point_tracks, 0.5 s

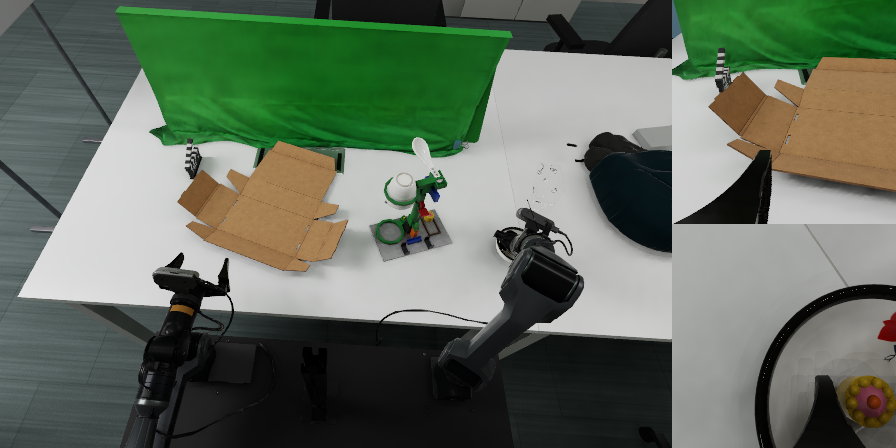R 510 65 1025, 29 8 95, 82 50 -29, 45. L -312 88 852, 6 -71 70, 99 13 4, 100. Camera 934, 2 -52 -85
0: (525.2, 246.2, 0.910)
1: (505.5, 241.1, 1.034)
2: (527.5, 252.9, 1.015)
10: (185.2, 305.8, 0.768)
11: (228.9, 264.6, 0.855)
12: (177.7, 258.4, 0.850)

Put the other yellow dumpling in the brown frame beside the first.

0: (524.3, 246.3, 0.909)
1: (506.2, 242.1, 1.032)
2: (525.1, 252.4, 1.016)
10: (185.2, 305.7, 0.768)
11: (228.9, 264.6, 0.854)
12: (177.7, 258.3, 0.850)
